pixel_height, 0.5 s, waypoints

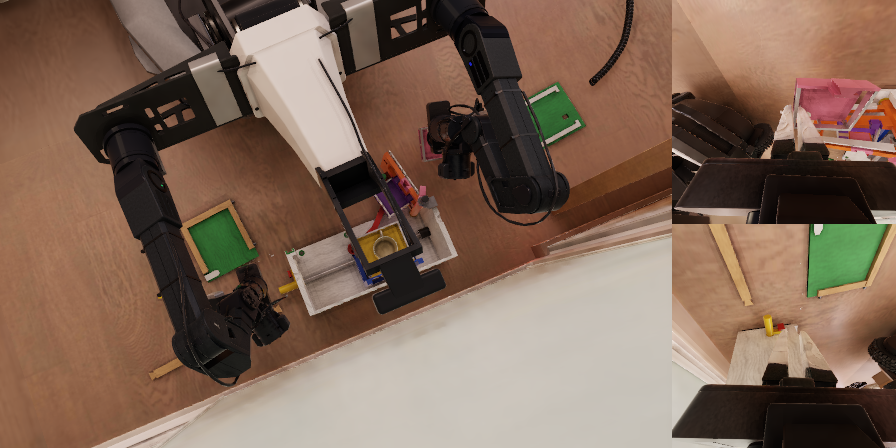R -170 1342 64, 1 97 22, -32 -21 92, 14. L 218 1311 415, -16 93 32, 15 34 -93, 4. Camera 1494, 0 99 15, 100 0 0

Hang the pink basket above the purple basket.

R259282152500500500501 L410137215487482487496
